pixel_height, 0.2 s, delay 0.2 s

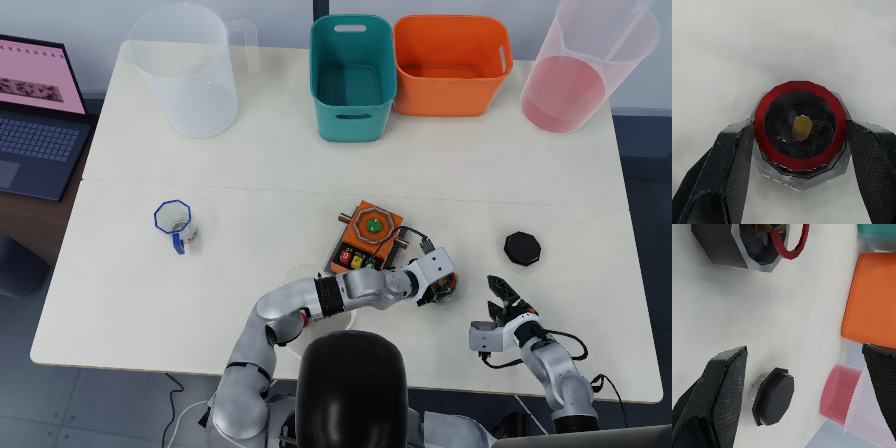R 292 884 261, -28 54 79, -19 -84 51, 59. L 209 922 300, 70 64 31, 41 0 -91, 46. Camera 990, 1 91 41, 100 -1 0

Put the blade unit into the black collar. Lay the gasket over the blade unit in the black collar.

R492293106500500500501 L441279067500501500485
